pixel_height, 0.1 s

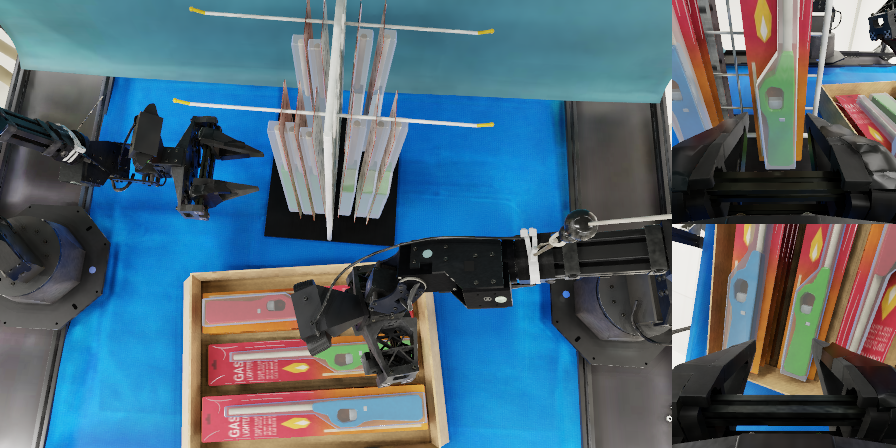R 47 760 33, -19 91 -36, -25 31 92, 50. L -119 760 293, 100 -1 -7, -7 -1 -100, 49. Camera 916, 1 96 27, 100 -1 0

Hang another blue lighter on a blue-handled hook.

R357371159510502491501 L253171156500500500501
